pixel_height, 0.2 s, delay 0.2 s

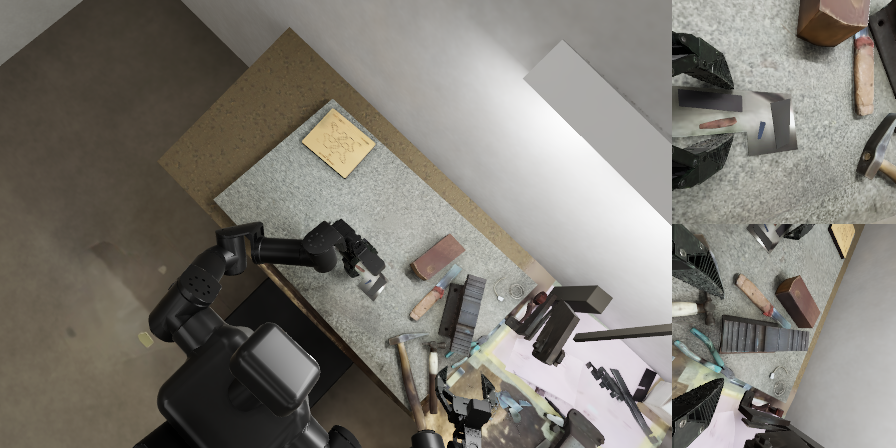R 376 1229 -202, 22 66 72, 97 -7 -23, 95. L 111 1401 87, 29 91 -31, -72 -1 -69, 58. Camera 1407, 1 99 16, 100 -1 0

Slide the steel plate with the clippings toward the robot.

R441341171480471497500 L365267005499499501514
